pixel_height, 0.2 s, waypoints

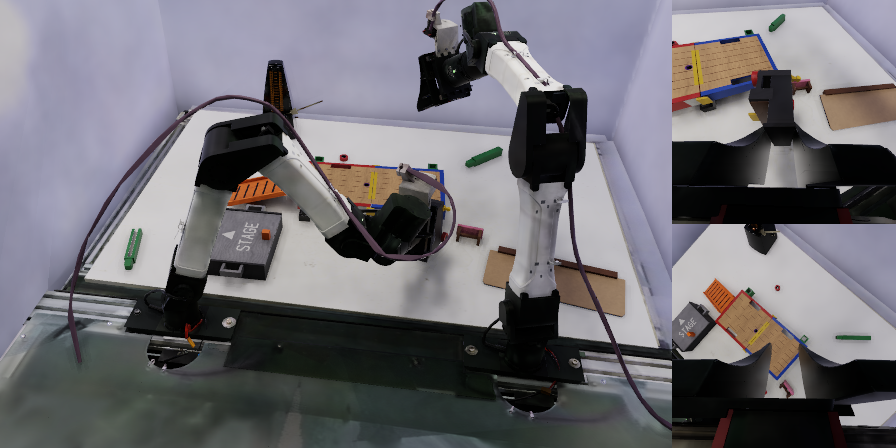R 198 611 1155, -50 59 63, 82 7 57, 43. L 176 774 916, 51 28 82, 86 -10 -50, 29. Camera 863, 0 63 77, 100 0 0

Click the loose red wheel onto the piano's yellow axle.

R398088252512490504499 L405214129480520480486
